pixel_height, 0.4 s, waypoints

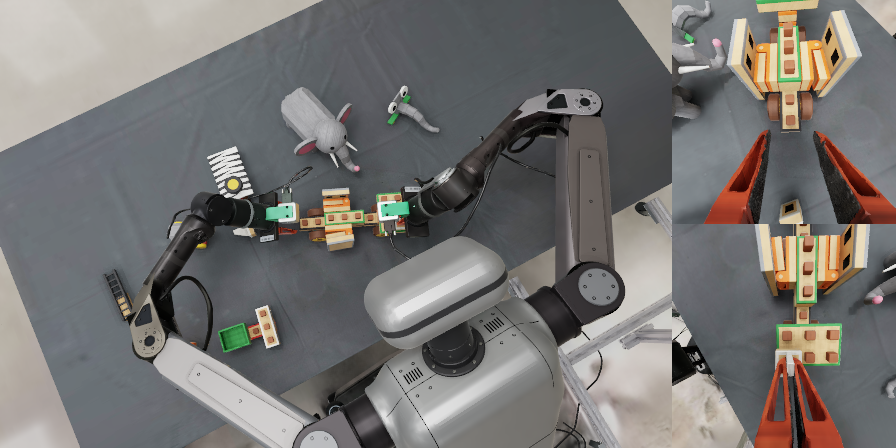R 146 1123 245, -33 94 -3, -7 1 100, 5. L -110 1179 256, 63 78 6, 5 4 -100, 44. Camera 1281, 0 98 21, 100 0 0

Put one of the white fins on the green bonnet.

R403221154500500500495 L291221102500500500502
